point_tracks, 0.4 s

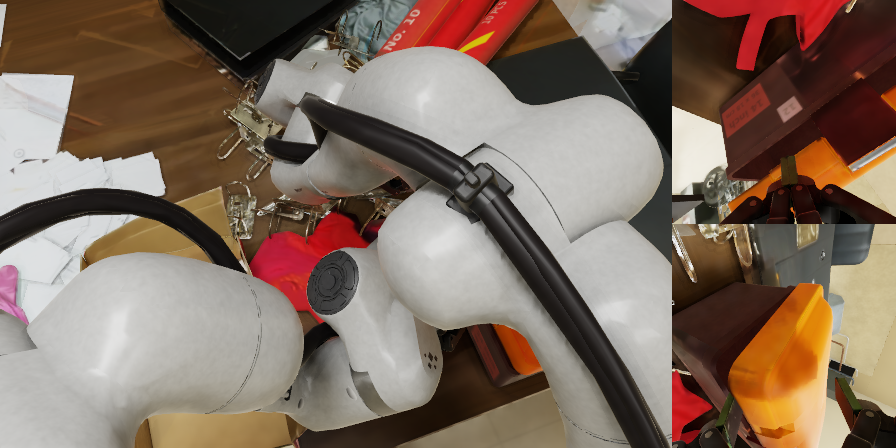R 181 -81 1009, 81 33 47, 58 -55 -60, 87. L 195 125 907, 58 19 79, 9 -98 17, 0. Camera 1049, 0 -46 -89
0: (389.5, 145.7, 0.952)
1: (424.4, 193.4, 1.041)
2: (469.1, 154.3, 0.976)
10: (430.3, 301.6, 0.812)
11: (468.1, 302.1, 0.909)
12: (467.4, 315.8, 0.905)

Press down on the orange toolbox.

0: (419.4, 117.6, 0.911)
1: (435.8, 177.9, 1.006)
2: (491.7, 140.4, 0.959)
10: (430.2, 301.7, 0.812)
11: (468.1, 302.2, 0.909)
12: (467.3, 315.9, 0.906)
